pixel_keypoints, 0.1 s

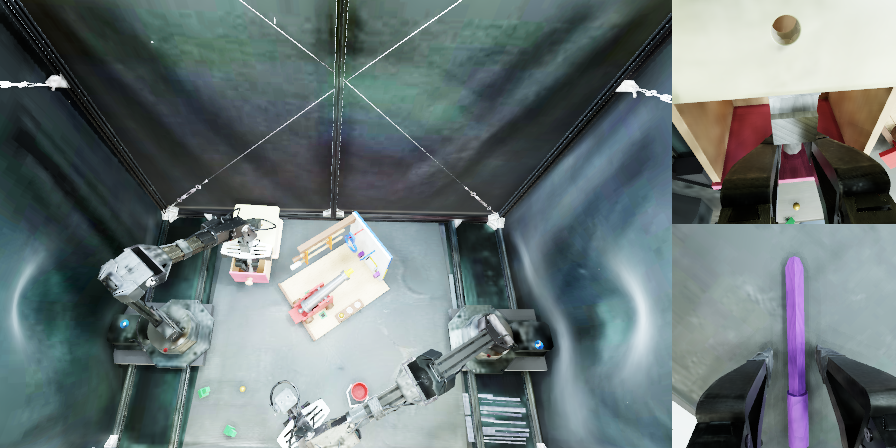R -111 546 1099, -29 13 95, 77 -56 31, 33. L -274 149 1224, -1 64 77, 100 5 -2, 13. Camera 1248, 2 -44 -90

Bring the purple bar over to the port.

R472804501460784505465777496 L408539503417572502410572501
